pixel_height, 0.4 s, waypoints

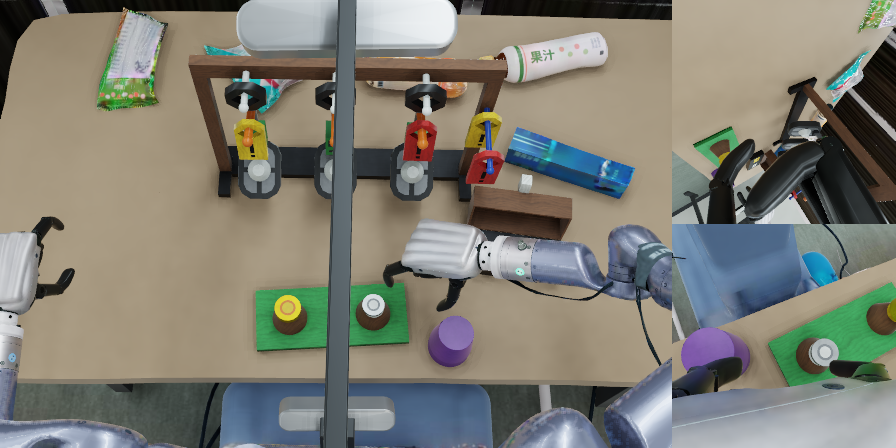R 117 1148 359, -28 86 -43, -91 -9 41, 70, tips -14 79 144, -25 134 154, -27 73 96, -43 81 86, -57 79 69. L -384 1102 407, 64 59 49, -15 -54 83, 55, tips 24 79 133, 44 124 147, 37 72 86, 53 78 76, 67 77 62. Camera 1278, 0 93 38, 100 0 0

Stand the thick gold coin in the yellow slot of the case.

R366292104470511515499t500500500i500499500m500500500 L063251175500500500502t500500500m500500500
